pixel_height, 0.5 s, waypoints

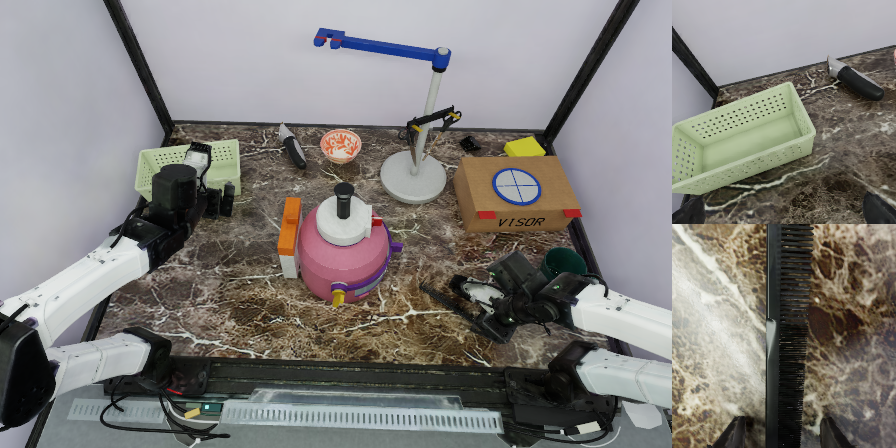R 318 849 323, -25 95 18, 62 1 79, 45. L -275 661 557, -1 43 90, 97 21 -9, 91. Camera 863, 0 83 56, 100 0 0

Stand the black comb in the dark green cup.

R478319012502502501469 L205182202
